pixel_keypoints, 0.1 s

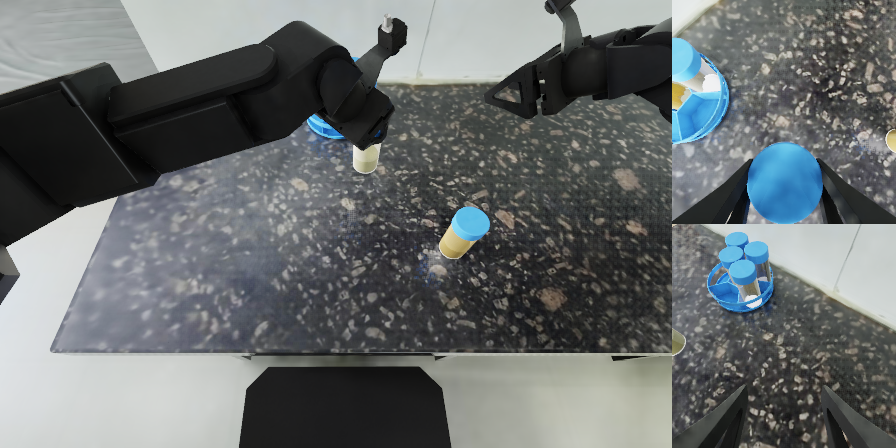R 255 -204 453, -48 -18 86, 78 -53 33, 56. L 50 -146 451, 44 8 90, 66 65 -38, 46. Base. Camera 458, 0 -50 -87

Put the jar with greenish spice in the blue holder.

R765268500651315499682285502 L481257533523327545514317507
